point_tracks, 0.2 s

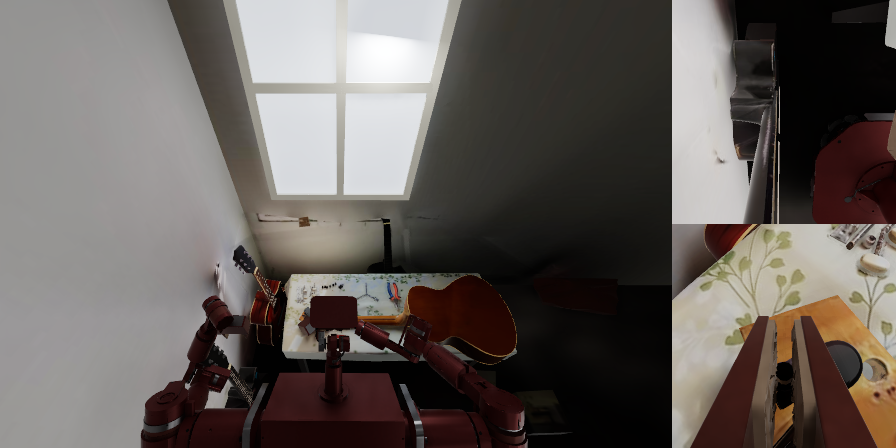R -146 444 1217, -52 17 84, 71 -45 54, 4. L -412 460 1052, 1 69 73, 100 0 -1, 74. Camera 1254, 0 -70 -71
0: (317.0, 320.0, 1.117)
1: (303.6, 318.0, 1.211)
2: (307.5, 314.8, 1.224)
10: (227.5, 323.3, 0.964)
11: (248.0, 334.8, 1.051)
12: (225.4, 334.8, 1.052)

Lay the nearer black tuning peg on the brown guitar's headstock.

0: (317.0, 320.2, 1.118)
1: (301.9, 319.6, 1.206)
2: (308.9, 313.7, 1.230)
10: (227.5, 323.3, 0.964)
11: (248.0, 334.8, 1.052)
12: (225.5, 334.8, 1.052)
